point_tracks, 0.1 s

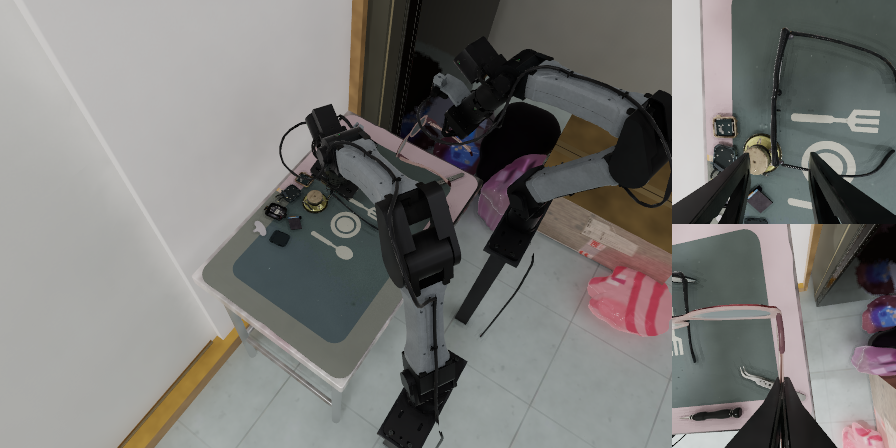R 248 -208 1114, -37 29 88, 67 -58 47, 2. L 7 -93 1086, 1 13 99, 82 57 -8, 48. Camera 970, 0 -52 -86
0: (480.3, 103.9, 1.008)
1: (444.1, 133.5, 1.108)
2: (449.7, 128.7, 1.119)
10: (338.9, 168.3, 0.967)
11: (351.8, 190.3, 1.083)
12: (326.3, 172.8, 1.088)

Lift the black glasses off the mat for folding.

0: (480.3, 104.0, 1.008)
1: (444.4, 133.3, 1.109)
2: (449.4, 128.9, 1.118)
10: (338.5, 167.3, 0.966)
11: (351.2, 189.0, 1.082)
12: (326.0, 171.7, 1.087)
